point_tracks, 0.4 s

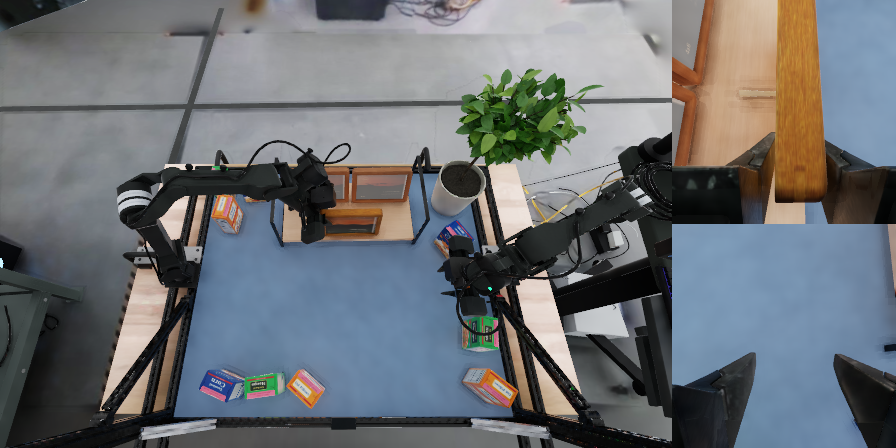R 271 145 790, -50 37 79, -2 -91 41, 53. L -21 -11 877, 57 40 72, 2 87 -49, 21. Camera 920, 0 -41 -91
0: (485.5, 269.7, 0.696)
1: (446.3, 296.2, 0.775)
2: (441.6, 267.6, 0.805)
10: (300.4, 200.6, 0.791)
11: (328.5, 226.4, 0.867)
12: (328.4, 213.6, 0.888)

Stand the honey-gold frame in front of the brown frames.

0: (485.3, 269.6, 0.696)
1: (446.2, 296.4, 0.775)
2: (441.5, 267.3, 0.806)
10: (300.8, 191.6, 0.806)
11: (328.4, 218.7, 0.877)
12: (328.3, 213.3, 0.890)
